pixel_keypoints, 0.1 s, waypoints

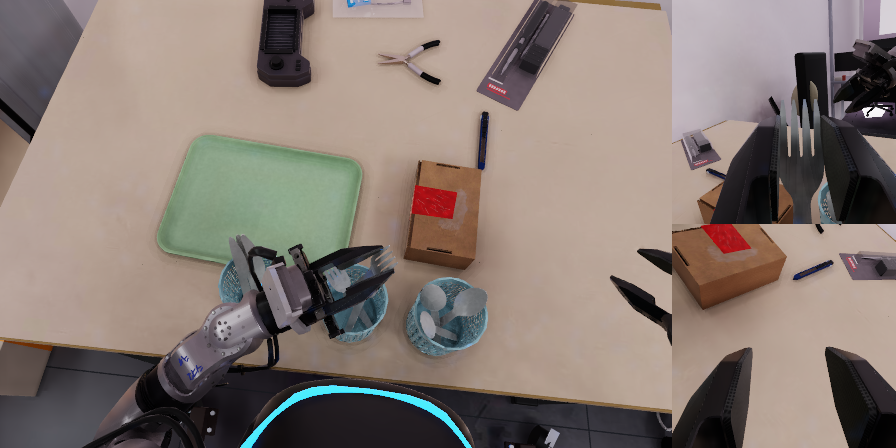R 348 53 518, -45 -47 76, 72 -69 0, 42. L 44 40 456, 90 -43 -11, 39 88 -26, 23. Camera 669, 0 -38 -92

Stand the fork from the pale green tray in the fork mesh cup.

R888670502776597500817538500 L438675588534617609526594593
